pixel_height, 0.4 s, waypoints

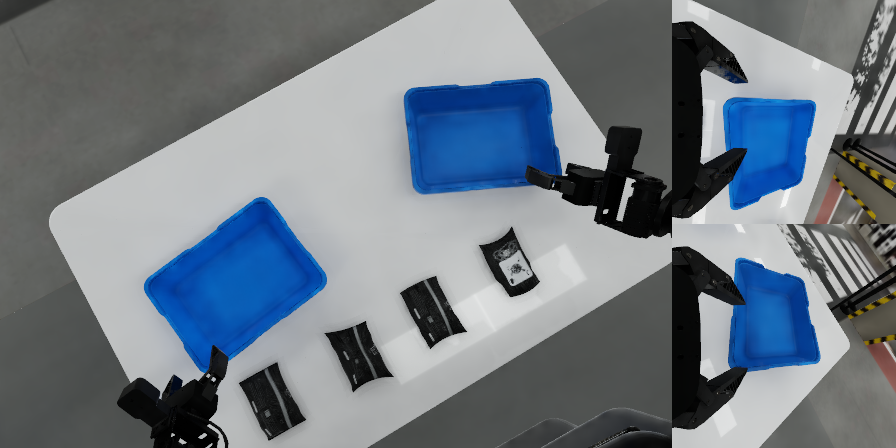R 422 1050 279, -35 79 51, 93 33 13, 99. L -269 1051 -102, -12 80 58, 78 -29 56, 100. Camera 1167, 0 99 15, 100 0 0

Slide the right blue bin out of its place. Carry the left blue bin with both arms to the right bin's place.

R560146116501507505501 L185348116506496495500
